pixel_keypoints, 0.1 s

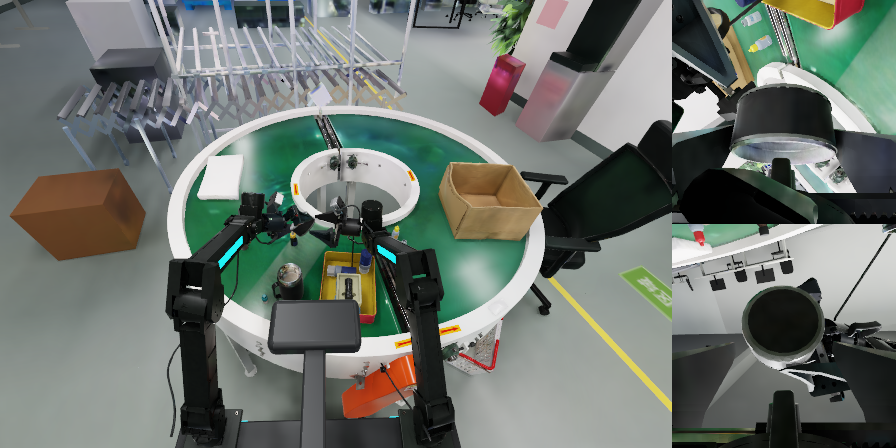R -65 2 929, -99 -8 12, -14 58 -80, 83. L -112 -4 936, 72 -3 69, -63 38 67, 77. Camera 870, 3 -69 -72

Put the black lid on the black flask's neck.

R517507505484488510477517501 L433500500459505495473490505
